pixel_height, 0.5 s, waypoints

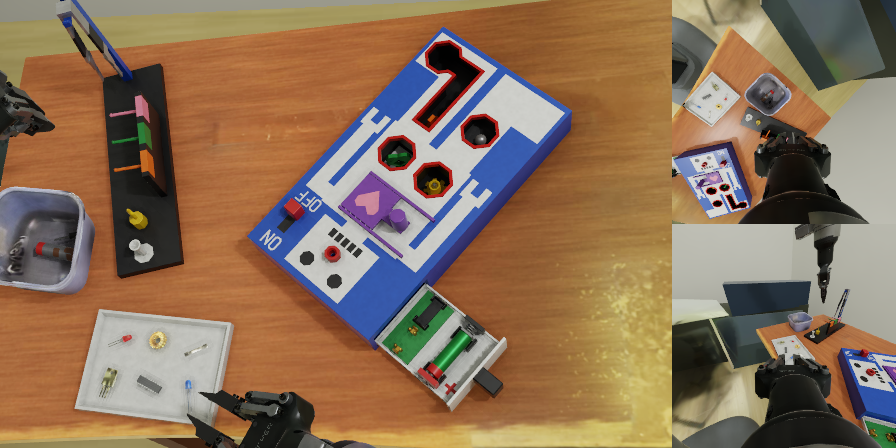R -276 785 158, -77 47 43, 49 0 87, 19. L -428 722 425, 5 97 23, -61 -15 78, 16. Camera 850, -18 91 37, 98 19 0

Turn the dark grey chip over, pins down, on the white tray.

R194412028502499503499 L043121129495410479501
